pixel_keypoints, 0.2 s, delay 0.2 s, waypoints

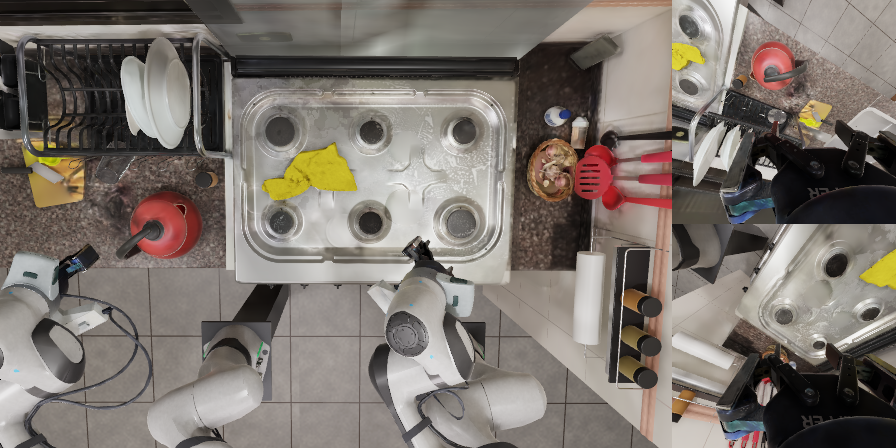R 218 71 1067, 32 -29 90, -65 -76 -1, 72. L -541 70 1015, -11 -33 94, -88 46 6, 87. Camera 1372, 0 11 -99

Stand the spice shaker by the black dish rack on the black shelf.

R559568517583563518553514517 L213590500215570500261532500
